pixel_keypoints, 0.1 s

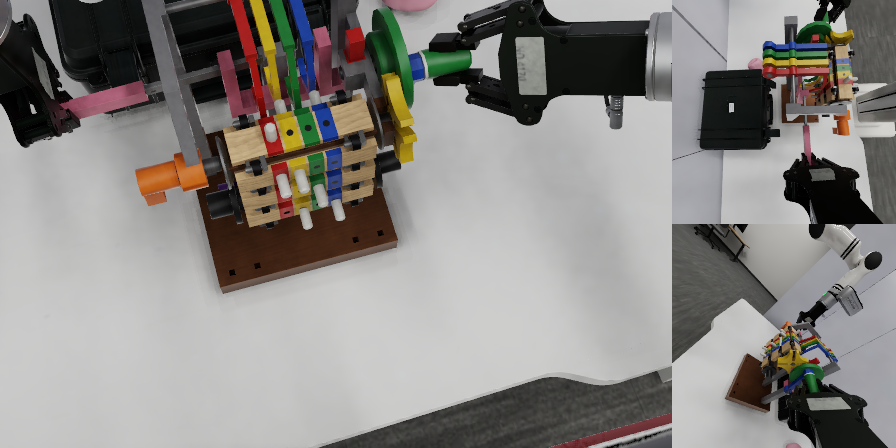R 83 -118 649, -91 -7 41, -17 -84 -51, 20. L -197 -81 648, 11 26 96, 29 91 -28, 10. Camera 822, 0 -34 -94

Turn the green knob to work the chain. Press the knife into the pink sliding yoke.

R789253500618281495614228505 L164208501248340503243304499
